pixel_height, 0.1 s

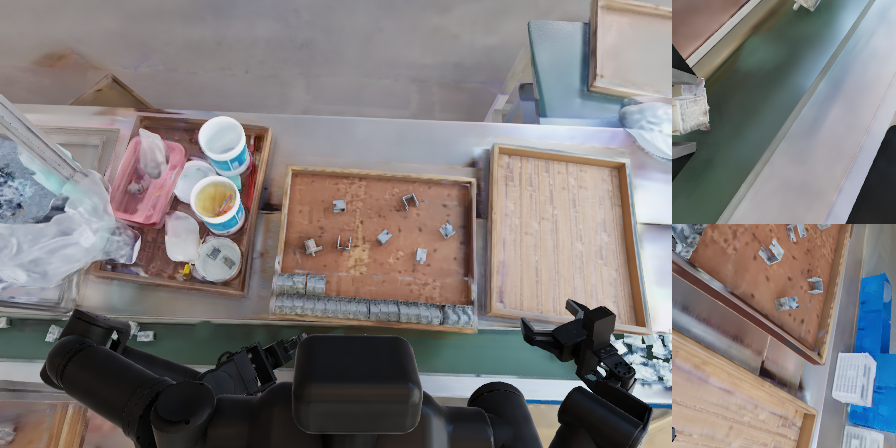R 447 1012 193, -31 56 77, 93 4 36, 107. L -107 1216 142, 45 79 42, -77 58 -28, 42. Camera 1227, 0 93 36, 100 0 0

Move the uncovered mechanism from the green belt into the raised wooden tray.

L294343011501500500458
